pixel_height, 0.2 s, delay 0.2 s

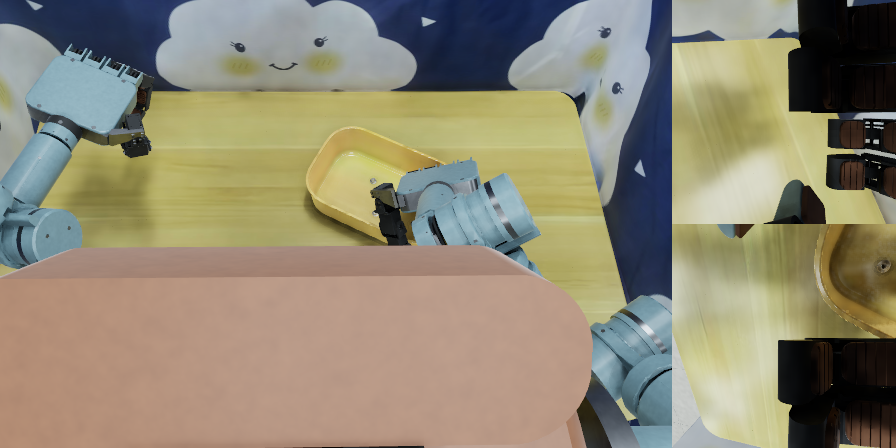R 150 770 358, 15 77 -62, -56 -45 -69, 142, tips -77 -43 123, -124 -202 94, -99 -215 89, -14 -81 61, 5 -92 53. L -290 679 497, -16 99 2, -10 -4 99, 18, tips -72 83 100, -69 107 104, -47 120 105, -12 82 60, 8 91 52. Camera 846, 1 90 44, 100 -1 0

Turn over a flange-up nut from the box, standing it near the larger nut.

R426239074500500500503i500500500m500500500r500500500l500500500 L132125167500500500501t500500500i500500500m500499500r500500501l500500501
